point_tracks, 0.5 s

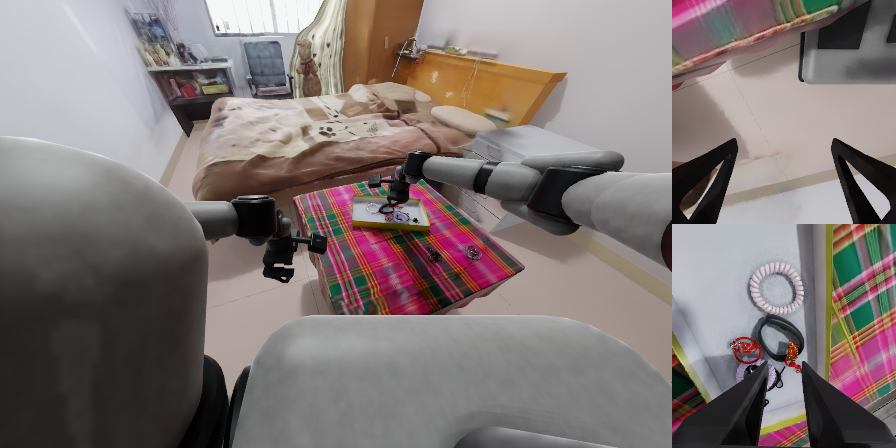R 218 -88 728, -3 47 88, 21 -86 46, 33. L -132 112 513, -1 71 71, 2 71 -71, 89. Base. Camera 535, 1 -68 -73
0: (403.1, 180.5, 0.622)
1: (391.8, 206.9, 0.716)
2: (392.9, 195.9, 0.741)
10: (278.5, 235.8, 0.428)
11: (284.2, 283.6, 0.474)
12: (290.8, 248.9, 0.551)
base: (0.000, 0.000, 0.000)

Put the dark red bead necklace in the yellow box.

0: (429.7, 199.7, 0.555)
1: (418.2, 231.3, 0.634)
2: (411.1, 216.0, 0.672)
10: (278.5, 235.7, 0.428)
11: (284.2, 283.5, 0.474)
12: (290.8, 248.8, 0.551)
